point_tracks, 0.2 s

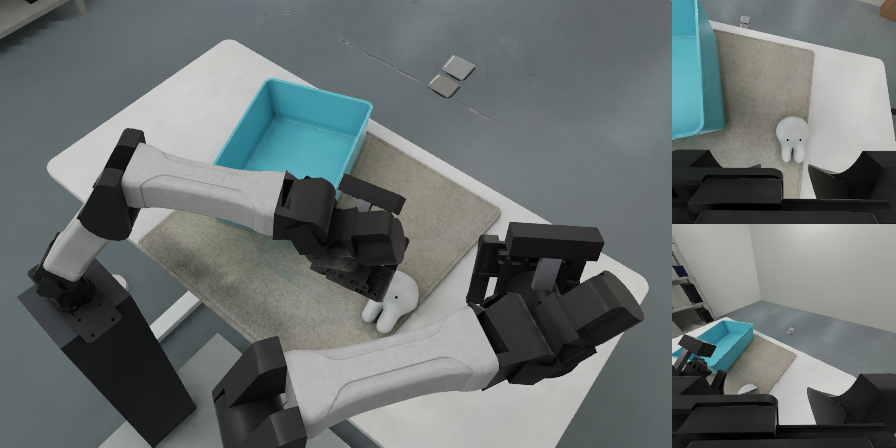R 225 57 782, 6 -59 80, 100 7 -3, 73. L 40 93 934, 38 15 91, 83 37 -41, 73. Camera 932, 0 -57 -82
0: (527.0, 336.5, 0.686)
1: (473.3, 265.4, 0.784)
2: (545.6, 270.3, 0.781)
10: (331.3, 279.1, 0.825)
11: (387.6, 296.6, 0.915)
12: (336.5, 272.2, 0.954)

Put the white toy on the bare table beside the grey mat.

0: (527.0, 336.6, 0.686)
1: (473.3, 265.4, 0.784)
2: (545.5, 270.3, 0.781)
10: (338.1, 292.4, 0.832)
11: (388.7, 309.9, 0.927)
12: (337.1, 285.1, 0.961)
